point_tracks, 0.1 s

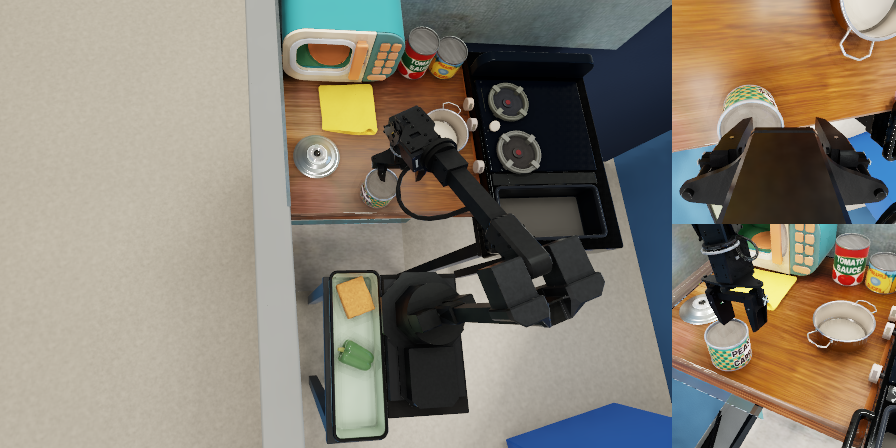R 114 -91 681, 9 31 95, 100 1 -10, 54. Camera 770, 13 -24 -96
0: (406.2, 137.5, 0.568)
1: (379.6, 173.0, 0.685)
2: (421.6, 172.8, 0.678)

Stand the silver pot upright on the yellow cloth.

0: (413.0, 123.6, 0.577)
1: (385.5, 159.8, 0.694)
2: (427.0, 161.7, 0.686)
